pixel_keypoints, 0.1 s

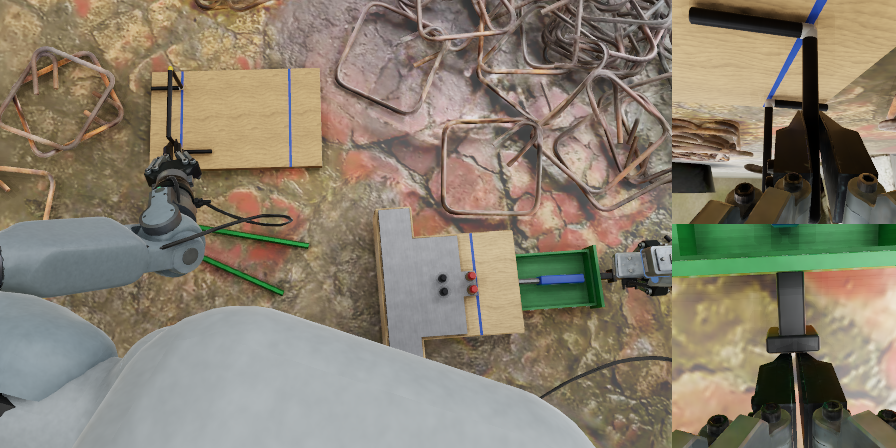R 512 92 1138, -13 19 97, -6 -98 18, 3. L -297 -148 1150, -18 -60 78, -97 23 -5, 8. Camera 1174, 0 -18 -98

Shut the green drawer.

R788567500750591499747567500 L338433500334383500345379500
